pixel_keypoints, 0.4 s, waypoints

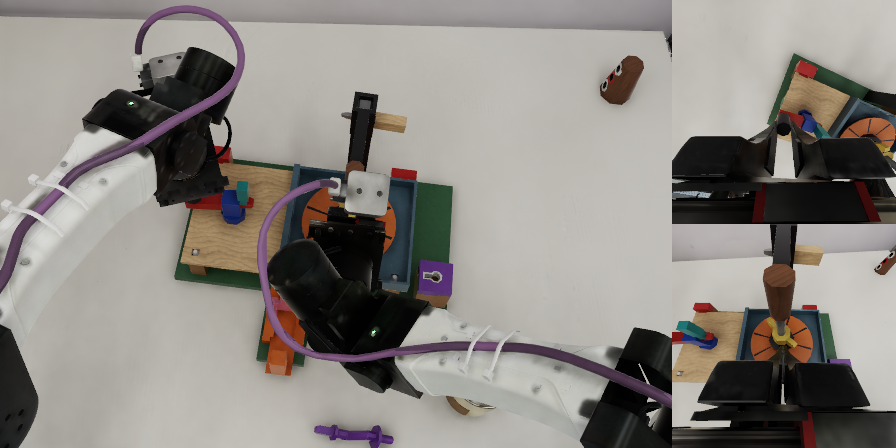R 16 7 831, 10 -68 72, 99 12 -2, 0. L -175 -44 834, -18 -5 98, 96 -24 16, 21. Camera 863, 4 -44 -90

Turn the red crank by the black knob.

R504623500505507500522510500 L387507476393495477377500481
